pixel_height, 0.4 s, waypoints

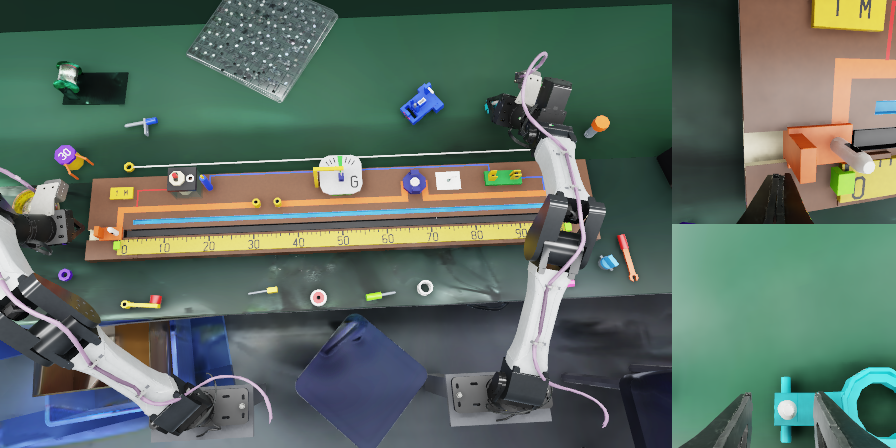R 386 1049 599, -31 64 70, 91 41 2, 30. L -553 994 270, 23 94 27, 97 -25 4, 0. Camera 1084, 0 96 27, 100 0 0

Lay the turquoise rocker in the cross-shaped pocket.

R497103038500501500470 L078228089500500500500
